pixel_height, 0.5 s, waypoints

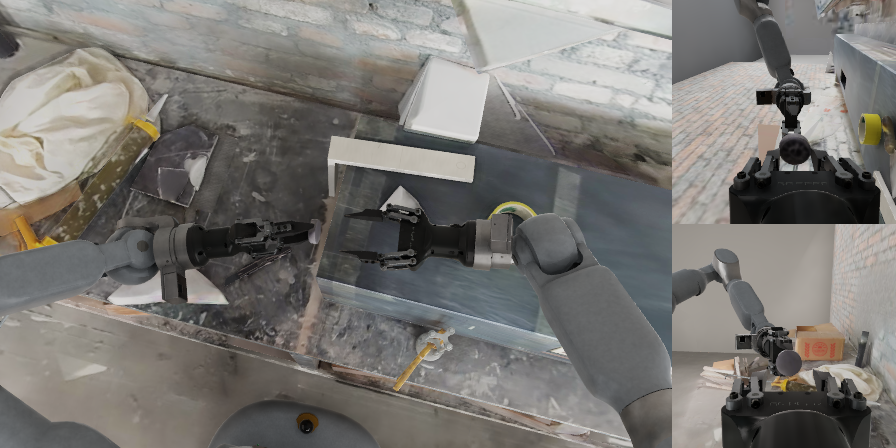R 19 878 259, -98 17 13, 13 1 99, 55. L -41 890 267, 98 -16 8, 17 99 -3, 37. Camera 1327, 0 95 30, 100 0 0

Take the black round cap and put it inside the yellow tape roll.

R317232439500500500501 L310232438500500500463
